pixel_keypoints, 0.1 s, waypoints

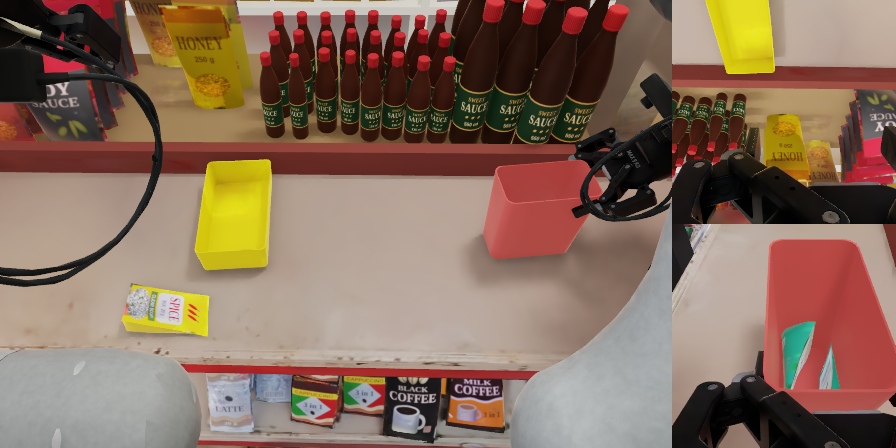R 354 -48 789, -82 40 40, -8 -78 62, 77. L -281 -156 537, 0 18 98, -100 0 0, 88. Camera 716, -2 -63 -78

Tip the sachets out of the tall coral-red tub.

R810379469734461493721421462
